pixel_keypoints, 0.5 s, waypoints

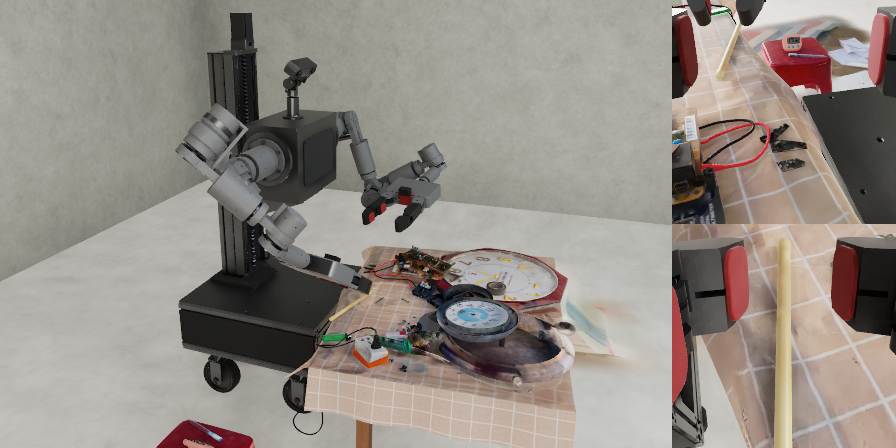R 59 180 1819, 48 29 83, 81 20 -55, 57. L 157 -8 2092, -56 47 -68, -82 -15 56, 106. Base. Camera 861, 0 -94 -34

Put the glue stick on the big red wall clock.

R501591518512599514529607519 L563473500530493500562501500 B500500500
